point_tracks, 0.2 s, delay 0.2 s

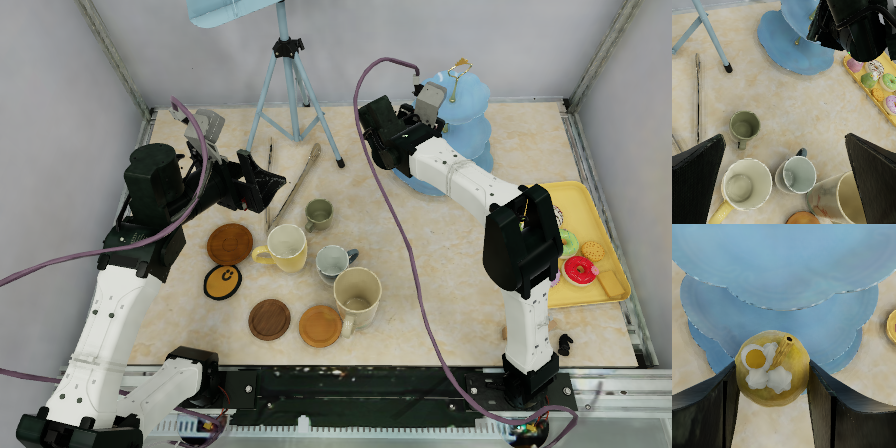R 187 -178 989, 55 -42 72, 81 47 -34, 45. L -125 -83 771, 63 -53 56, 75 26 -60, 89. Camera 950, -4 -49 -87
0: (397.7, 159.1, 0.902)
1: (409.7, 135.2, 1.000)
2: (436.1, 147.7, 0.978)
10: (204.9, 211.7, 0.704)
11: (283.9, 181.5, 0.738)
12: (241.2, 168.5, 0.804)

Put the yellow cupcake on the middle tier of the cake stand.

0: (403.1, 151.9, 0.920)
1: (414.9, 131.3, 1.020)
2: (438.9, 143.3, 1.000)
10: (204.9, 211.6, 0.704)
11: (283.9, 181.4, 0.738)
12: (241.2, 168.4, 0.804)
